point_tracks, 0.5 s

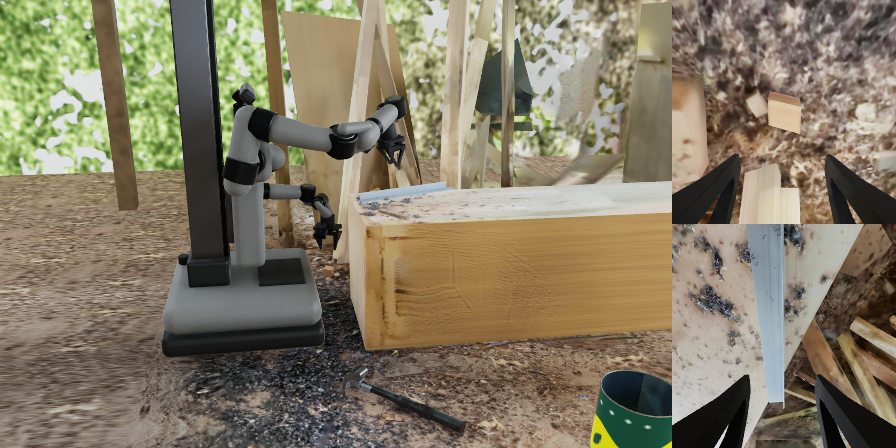R 196 -209 2001, 23 87 43, -42 -31 85, 43. L -32 92 2357, 1 94 33, -96 -8 25, 56. Camera 1018, 0 -94 -34
0: (387.2, 128.8, 1.949)
1: (398.8, 164.2, 1.974)
2: (389.4, 160.1, 2.028)
10: (327.5, 218.5, 2.317)
11: (318.7, 246.1, 2.367)
12: (337.2, 247.8, 2.347)

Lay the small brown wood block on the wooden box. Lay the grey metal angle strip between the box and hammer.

0: (387.0, 128.1, 1.955)
1: (398.6, 163.4, 1.980)
2: (389.2, 159.3, 2.034)
10: (327.9, 219.0, 2.324)
11: (318.9, 246.4, 2.374)
12: (337.3, 248.2, 2.356)
